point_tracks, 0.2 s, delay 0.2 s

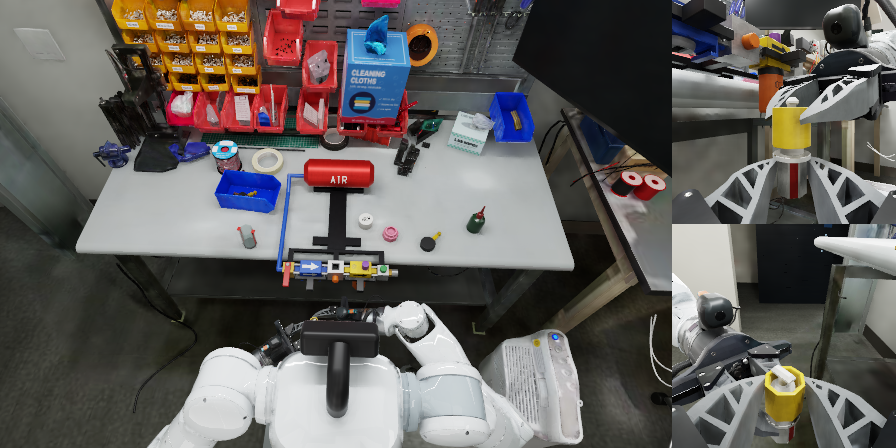R -63 285 1163, -94 10 34, 12 -82 56, 23. L -63 306 1194, 83 -54 15, 54 70 -47, 18. Camera 1061, 1 -56 -83
0: (353.6, 320.9, 1.123)
1: (313.5, 328.6, 1.151)
2: (315.7, 314.6, 1.175)
10: (281.2, 349.4, 1.177)
11: (318.2, 331.0, 1.185)
12: (311.7, 320.7, 1.203)

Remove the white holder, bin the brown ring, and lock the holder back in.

0: (353.6, 321.4, 1.126)
1: (314.1, 325.3, 1.161)
2: (315.1, 318.7, 1.172)
10: (281.2, 349.5, 1.177)
11: (316.7, 328.6, 1.190)
12: (313.2, 323.1, 1.199)
